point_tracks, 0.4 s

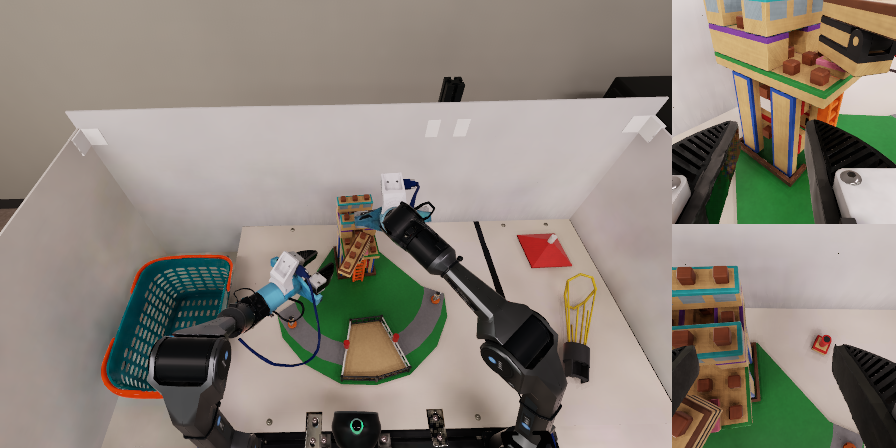R 129 -20 852, 5 -8 100, 100 -6 -5, 92. L -39 99 902, 67 -42 61, 73 53 -43, 43. Camera 905, -1 -63 -78
0: (394.3, 219.4, 0.732)
1: (365.6, 217.4, 0.855)
2: (411.3, 214.5, 0.849)
10: (286.0, 286.2, 0.829)
11: (329.8, 269.0, 0.889)
12: (312.6, 255.0, 0.916)

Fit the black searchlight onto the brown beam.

0: (415.3, 226.3, 0.702)
1: (386.6, 225.4, 0.825)
2: (426.6, 224.2, 0.819)
10: (286.0, 286.3, 0.829)
11: (329.8, 269.1, 0.889)
12: (312.6, 255.0, 0.916)
